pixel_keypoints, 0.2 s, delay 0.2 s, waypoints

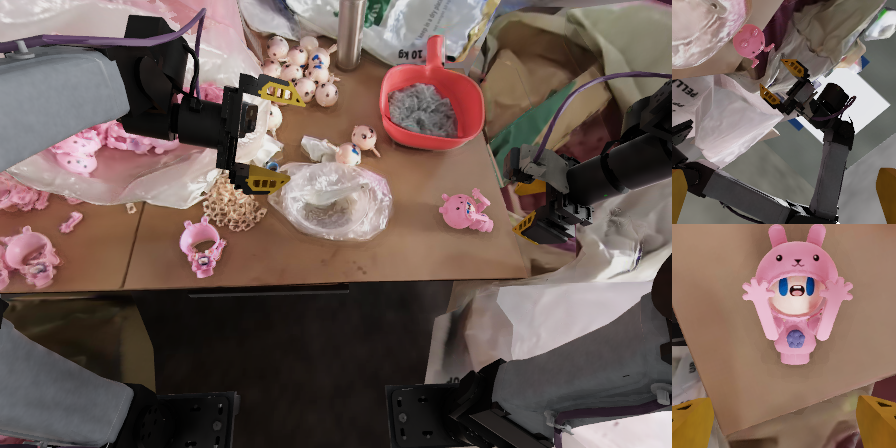R 299 -24 518, -40 31 87, 30 -85 44, 69. L -64 -111 434, 94 12 31, 24 -90 -37, 92. Camera 547, 4 -43 -90

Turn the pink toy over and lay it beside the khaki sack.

done
